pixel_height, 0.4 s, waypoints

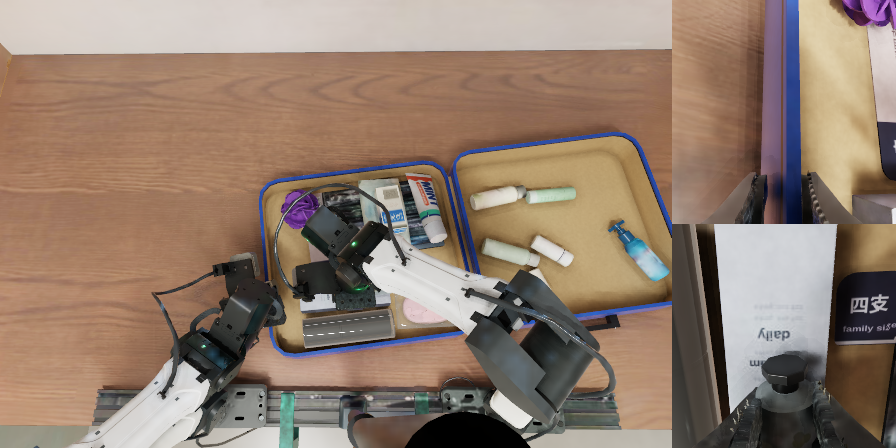R 1 856 183, -14 99 -2, -10 1 100, 21. L -142 870 189, 16 75 64, 94 -31 12, 15. Camera 914, -2 94 34, 100 2 0

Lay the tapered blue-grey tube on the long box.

R343290058500497501494 L268288044500500500493
